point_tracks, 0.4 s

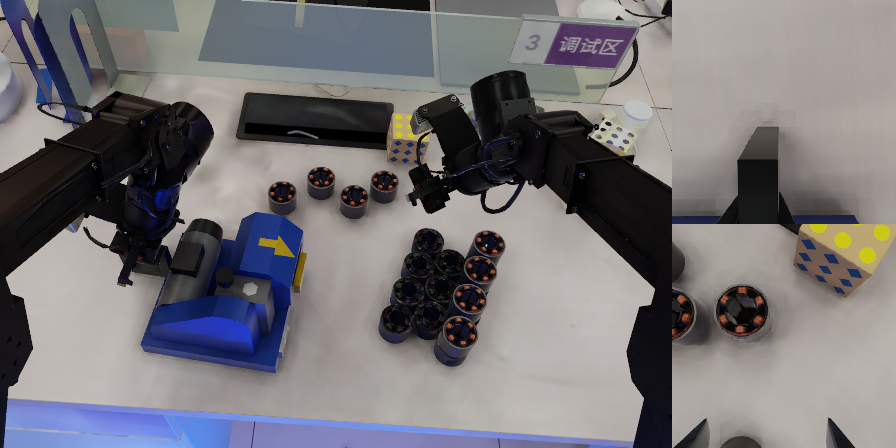R 139 -54 805, -32 12 94, 86 -38 34, 55. L -254 36 764, -36 50 79, 15 -80 58, 14. Camera 715, 4 -58 -82
0: (484.4, 166.8, 0.693)
1: (414.1, 195.0, 0.793)
2: (457.4, 175.5, 0.818)
10: (152.6, 203.5, 0.670)
11: (147.4, 240.8, 0.774)
12: (138.4, 262.3, 0.755)

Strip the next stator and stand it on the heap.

0: (458.6, 137.5, 0.750)
1: (390.1, 186.0, 0.827)
2: (412.1, 152.2, 0.867)
10: (159.0, 206.5, 0.670)
11: (155.9, 250.1, 0.771)
12: (150.5, 262.6, 0.759)
